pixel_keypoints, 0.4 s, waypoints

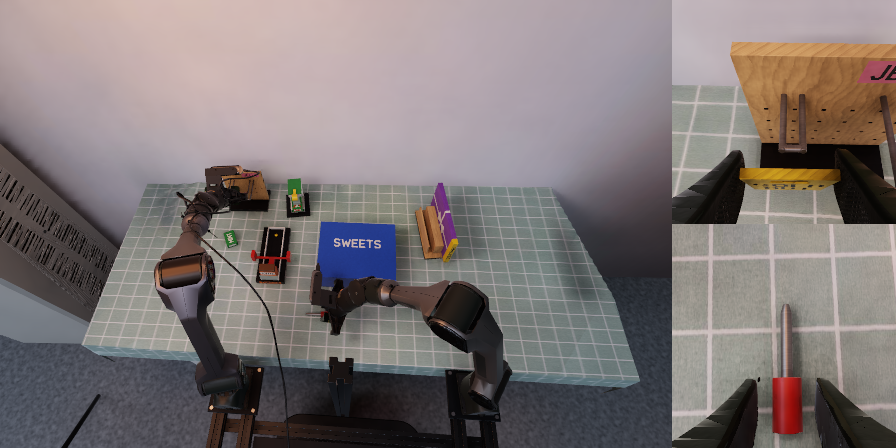R -29 245 1047, -43 43 80, 7 -86 50, 29. L -322 -96 1137, 2 -26 97, 100 -1 -3, 46. Camera 1053, -2 -50 -86

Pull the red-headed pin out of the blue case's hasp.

R513609466492643466493612471 L380464500402452500384453500
